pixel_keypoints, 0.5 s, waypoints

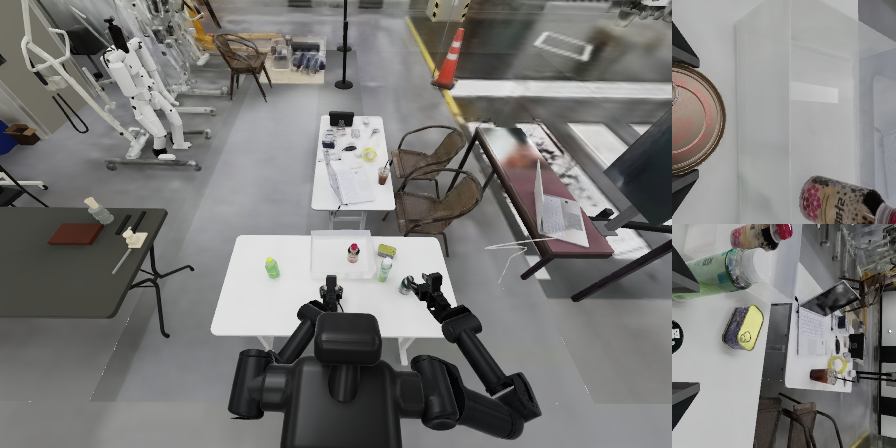R 365 245 1213, -21 -43 88, 98 -16 15, 67. L -24 322 1335, -1 -20 98, 100 1 2, 75. Camera 1290, 1 -62 -78

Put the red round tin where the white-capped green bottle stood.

R593606500569582499589577500 L507610516513593514502593516
